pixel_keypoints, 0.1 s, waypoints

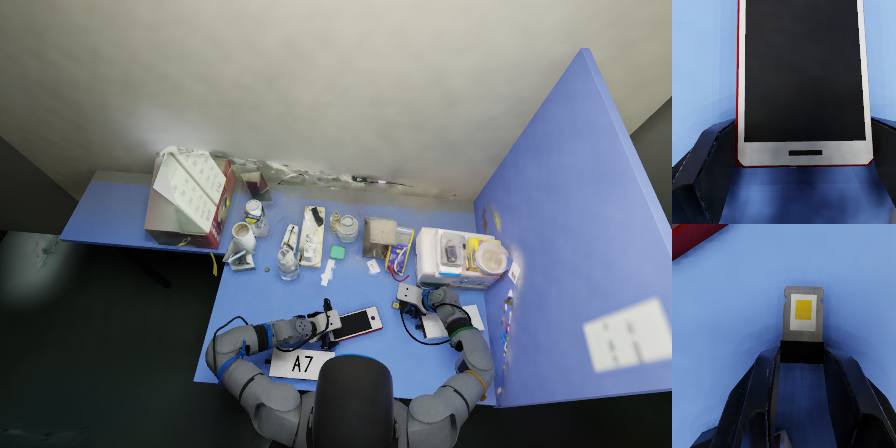R 212 253 1024, -44 33 84, 29 -83 48, 23. L -9 311 986, 59 25 77, 28 83 -48, 69. Camera 1026, 2 -50 -87

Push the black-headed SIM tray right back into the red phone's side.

R599616479570631483572616478 L471658500501678503494639497
